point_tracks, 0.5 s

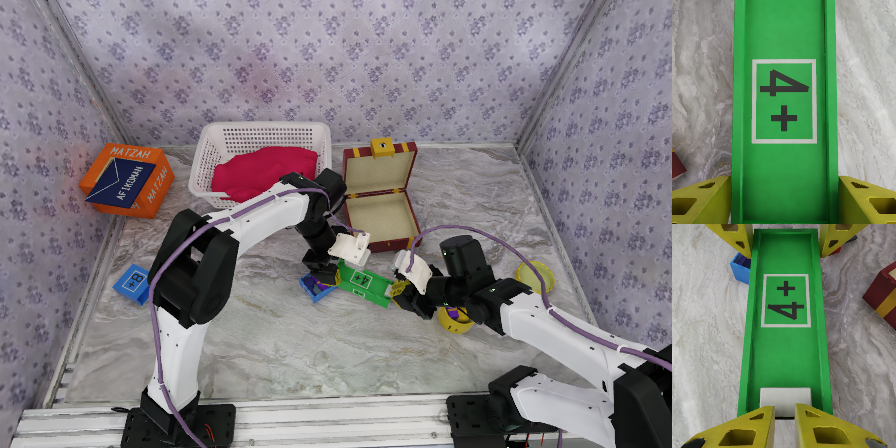R 127 140 820, -68 12 73, 44 -73 52, 8. L 12 100 859, 41 68 61, -43 73 -53, 49. Camera 848, 2 -57 -82
0: (447.5, 291.8, 0.733)
1: (394.3, 297.0, 0.813)
2: (399.2, 285.8, 0.828)
10: (317.3, 233.0, 0.786)
11: (334.6, 282.5, 0.840)
12: (348.0, 257.4, 0.877)

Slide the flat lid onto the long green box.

0: (446.6, 292.3, 0.735)
1: (393.7, 296.5, 0.815)
2: (398.5, 285.8, 0.830)
10: (318.6, 232.5, 0.784)
11: (337.9, 280.0, 0.840)
12: (349.2, 259.0, 0.870)
